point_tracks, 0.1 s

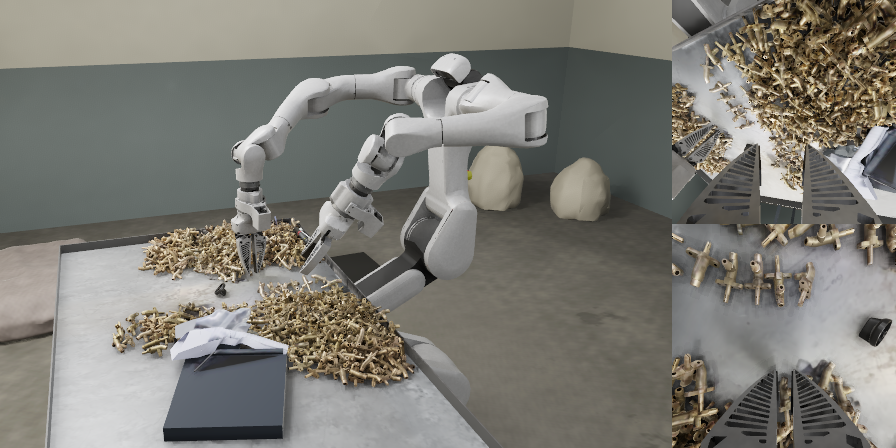R -242 129 1917, -2 95 32, -85 16 -50, 17. L -71 90 1612, -52 71 48, 1 57 -82, 56. Camera 804, 0 -94 -34
0: (251.1, 229.6, 1.878)
1: (258.0, 267.7, 1.926)
2: (246.2, 270.1, 1.908)
10: (332.2, 226.1, 1.554)
11: (306.2, 270.8, 1.581)
12: (307.0, 251.6, 1.643)

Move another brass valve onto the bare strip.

0: (250.8, 232.2, 1.882)
1: (257.6, 270.1, 1.930)
2: (245.8, 272.6, 1.911)
10: (332.2, 226.2, 1.554)
11: (306.2, 270.9, 1.580)
12: (307.0, 251.5, 1.643)
